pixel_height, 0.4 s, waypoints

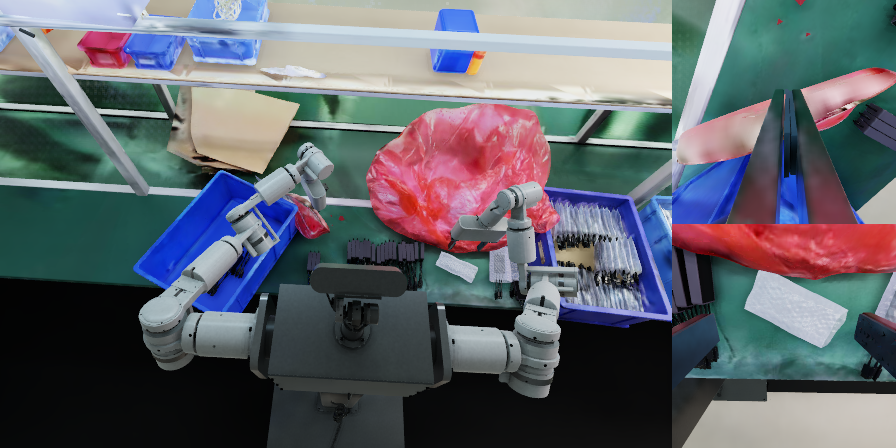R 484 1121 574, -1 100 5, 100 2 -4, 94. L -54 1117 740, 5 100 7, 43 4 -90, 0. Camera 1275, 2 86 51, 100 -2 0

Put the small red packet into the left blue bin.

R465247154500500500500 L309207167494500503500
